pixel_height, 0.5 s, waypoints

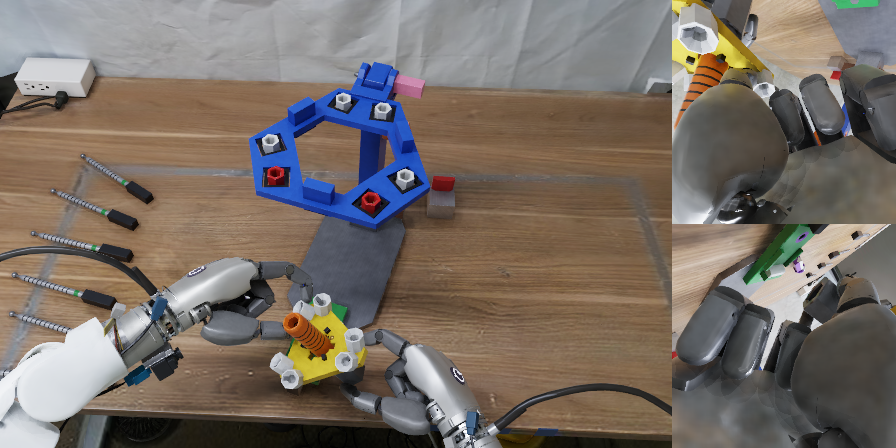R 25 741 332, -86 44 25, -22 12 -97, 35, tips -32 -144 235, -30 -192 238, -7 -141 131, 15 -145 126, 32 -144 124. L -37 664 378, 82 56 -7, 17 -13 98, 19, tips -46 147 235, -46 174 236, -18 134 146, 1 139 144, 16 150 121. Camera 853, 0 79 61, 100 -1 0

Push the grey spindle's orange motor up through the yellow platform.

R352372112500500500465t500501500i500500500l500500500 L310317175500500500481t500500500i500500500
